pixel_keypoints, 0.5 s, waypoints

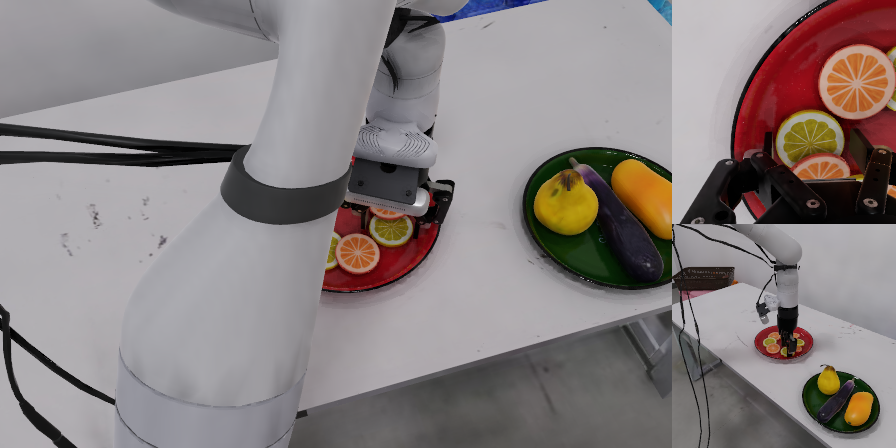R 72 2 838, 1 57 82, -97 -18 14, 67. Camera 707, -4 -58 -81

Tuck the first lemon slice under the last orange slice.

R560421509584515508524499507
